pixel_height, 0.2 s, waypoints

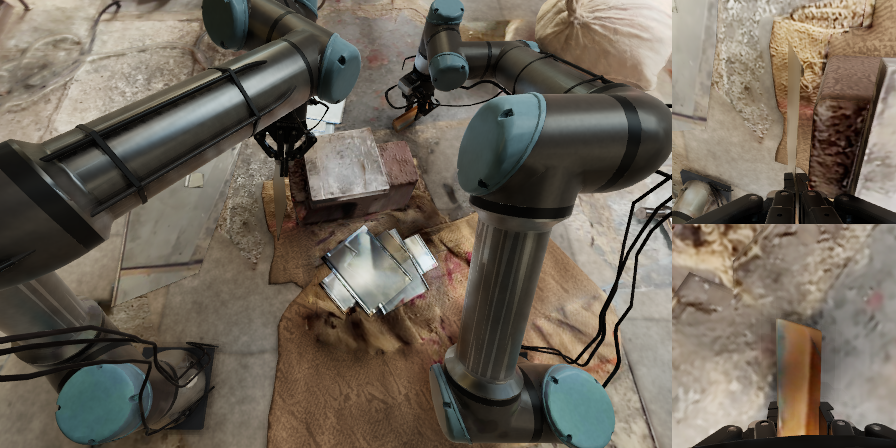R 237 747 681, 0 100 1, -61 -1 79, 34. L -117 565 359, -16 84 -53, 95 27 14, 5. Camera 776, -1 93 38, 100 1 0

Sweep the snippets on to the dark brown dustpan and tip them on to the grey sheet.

R413114022499499500471 L290173196500500501498
